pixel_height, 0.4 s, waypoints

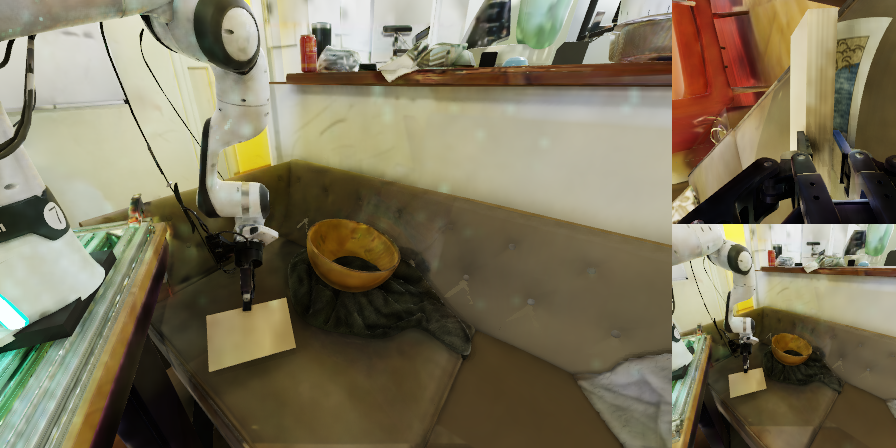R -231 506 500, 12 52 -84, -19 85 50, 20. Camera 609, -1 48 88, 100 2 0

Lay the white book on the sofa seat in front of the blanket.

R252318068496499498480
